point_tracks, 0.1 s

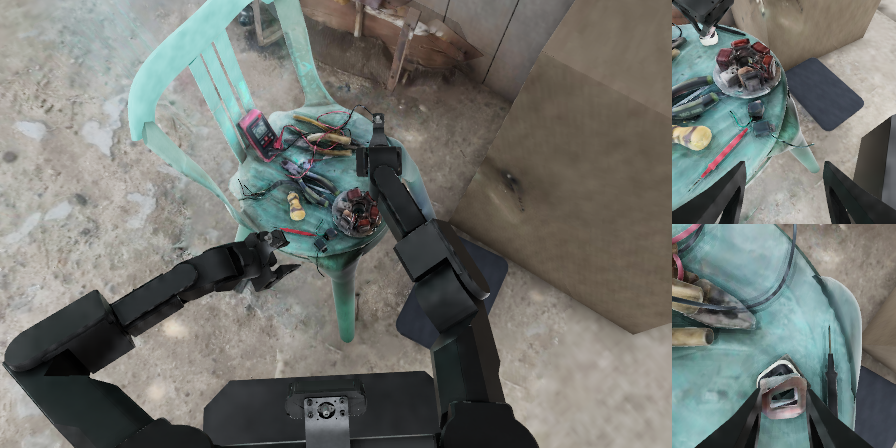R 97 -147 1283, 1 -8 100, 100 -2 -1, 29. L -96 66 1099, 71 -10 70, 43 84 -32, 52. Camera 1180, 1 -36 -93
0: (380.0, 161.2, 1.163)
1: (366.0, 163.0, 1.283)
2: (386.6, 162.6, 1.283)
10: (240.7, 264.9, 1.016)
11: (296.6, 271.1, 1.088)
12: (282.5, 241.0, 1.111)

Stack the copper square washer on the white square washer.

0: (380.5, 161.0, 1.162)
1: (367.3, 162.2, 1.282)
2: (385.6, 161.7, 1.282)
10: (240.7, 264.9, 1.016)
11: (296.5, 271.0, 1.088)
12: (282.4, 241.0, 1.111)
